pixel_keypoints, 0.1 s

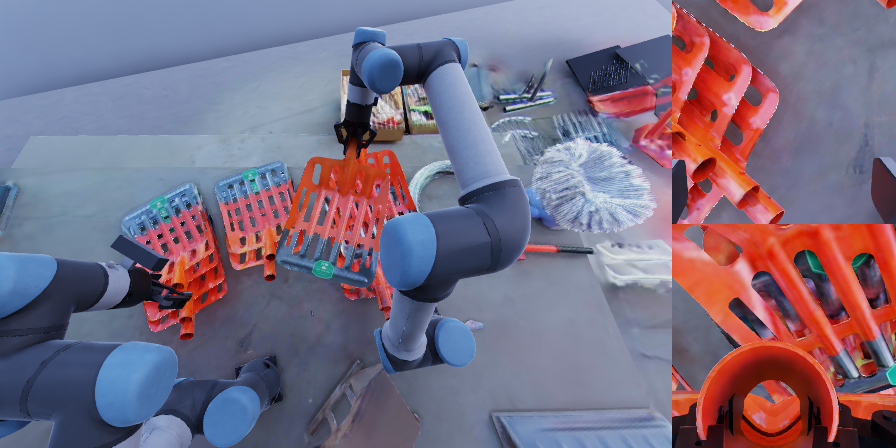R 52 -234 720, -9 69 71, 96 24 -11, 26. L -386 149 522, -1 28 96, 89 44 -12, 85. Camera 897, 0 -30 -95

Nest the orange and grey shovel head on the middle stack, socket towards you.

R519340491507396491513399494 L291592496355609497319577497
